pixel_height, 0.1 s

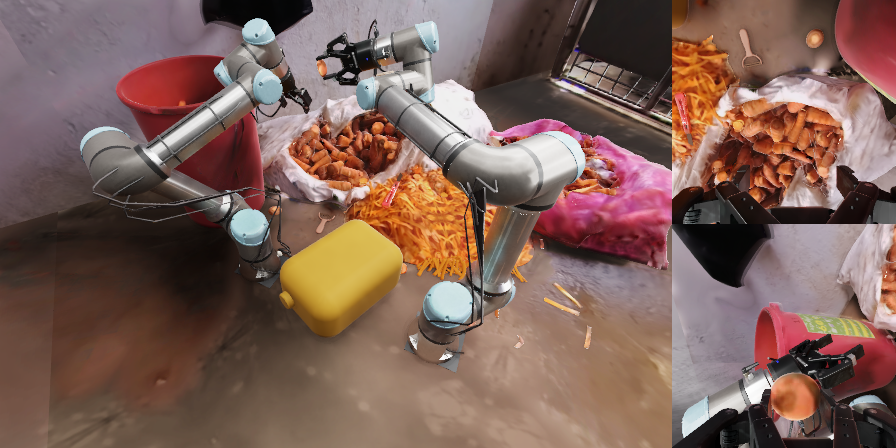R -37 374 1019, -90 34 27, 33 94 -10, 52. L -138 541 1101, 23 89 40, -88 1 48, 87. Camera 980, 0 71 70, 100 0 0

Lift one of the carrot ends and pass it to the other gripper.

R324068606500500500460 L301100479504523490500
